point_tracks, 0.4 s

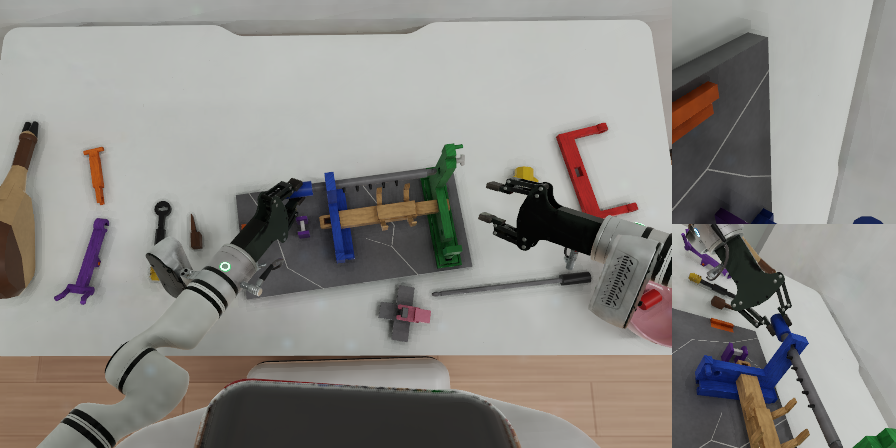R 216 -28 703, -75 -33 57, 14 -92 -36, 39. L -63 -45 780, 50 -67 55, -10 -68 -73, 22. Camera 861, -2 -22 -98
0: (586.4, 233.9, 0.634)
1: (490.4, 223.5, 0.713)
2: (501.1, 182.9, 0.692)
10: (246.6, 249.3, 0.713)
11: (291.6, 183.6, 0.765)
12: (296.0, 203.6, 0.795)

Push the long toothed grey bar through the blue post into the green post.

0: (586.5, 234.1, 0.634)
1: (490.3, 224.1, 0.714)
2: (501.2, 182.6, 0.692)
10: (249.5, 250.2, 0.713)
11: (294.0, 185.5, 0.767)
12: (297.9, 202.8, 0.793)
